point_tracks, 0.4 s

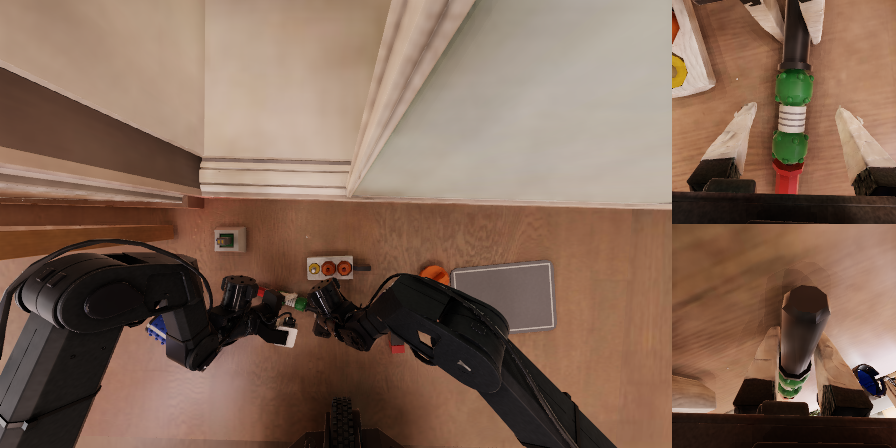R -53 252 595, -38 19 90, -27 92 -30, 25. L -129 232 555, 52 13 84, -28 96 3, 63. Camera 605, 0 3 -100
0: (333.3, 318.7, 0.487)
1: (320.4, 301.3, 0.602)
2: (316.0, 317.0, 0.588)
10: (251.1, 319.9, 0.453)
11: (285.2, 322.1, 0.556)
12: (293.3, 293.7, 0.553)

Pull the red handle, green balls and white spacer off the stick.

0: (333.3, 318.8, 0.487)
1: (319.2, 305.6, 0.598)
2: (317.3, 312.6, 0.592)
10: (267.0, 312.7, 0.493)
11: (296.8, 315.4, 0.595)
12: (304.1, 290.3, 0.592)
